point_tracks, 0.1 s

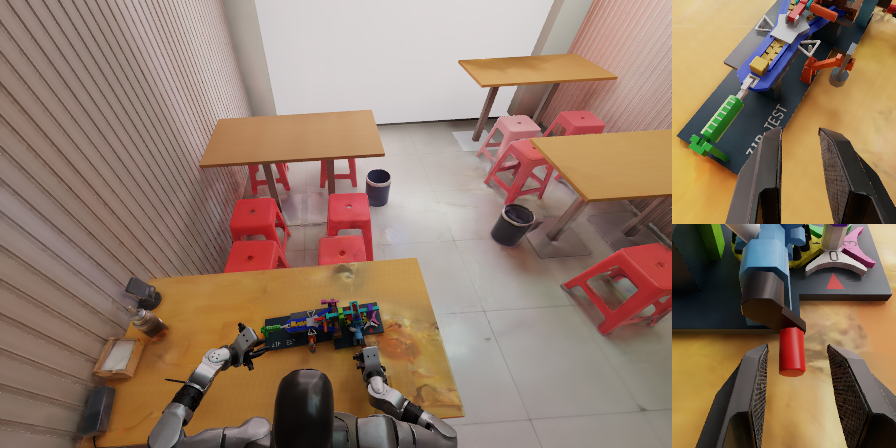R 105 445 997, -10 -29 95, 99 -13 6, 31. L -221 380 907, 64 4 76, 62 57 -55, 19. Camera 1085, -3 -67 -74
0: (374.0, 380.1, 0.883)
1: (358.9, 353.4, 0.996)
2: (373.5, 351.1, 0.999)
10: (231.0, 356.4, 0.815)
11: (269.2, 349.5, 0.896)
12: (263.1, 339.5, 0.917)

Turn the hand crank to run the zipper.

0: (372.9, 377.9, 0.895)
1: (358.0, 352.2, 1.008)
2: (372.6, 349.8, 1.011)
10: (231.0, 356.4, 0.815)
11: (269.1, 349.4, 0.896)
12: (263.1, 339.5, 0.917)
